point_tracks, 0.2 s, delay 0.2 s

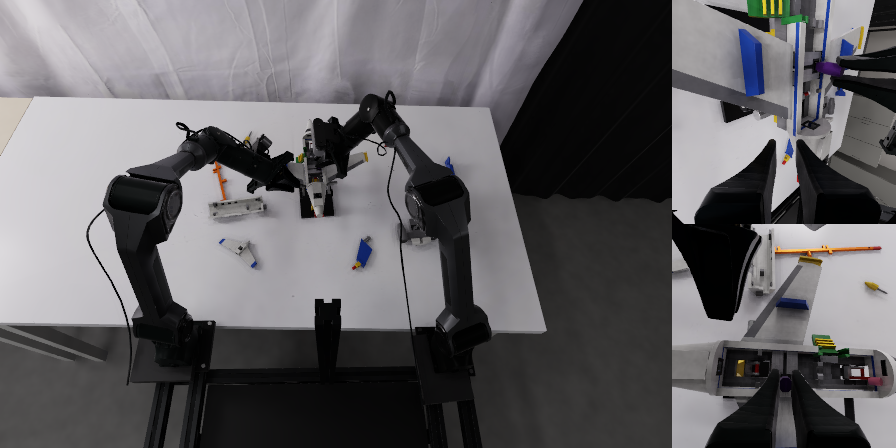R -39 -161 975, -59 37 72, -13 -92 37, 10. L -108 -98 952, 72 33 61, 69 -41 -59, 16. Camera 918, 2 -49 -87
0: (349.4, 135.6, 0.889)
1: (321.2, 166.1, 0.970)
2: (319.9, 155.9, 0.981)
10: (251.1, 164.1, 0.879)
11: (297.0, 181.0, 0.942)
12: (287.9, 187.9, 0.963)

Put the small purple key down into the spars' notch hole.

0: (348.6, 137.4, 0.895)
1: (320.6, 166.2, 0.977)
2: (319.6, 159.5, 0.984)
10: (251.2, 164.1, 0.879)
11: (297.1, 181.0, 0.941)
12: (288.0, 187.9, 0.963)
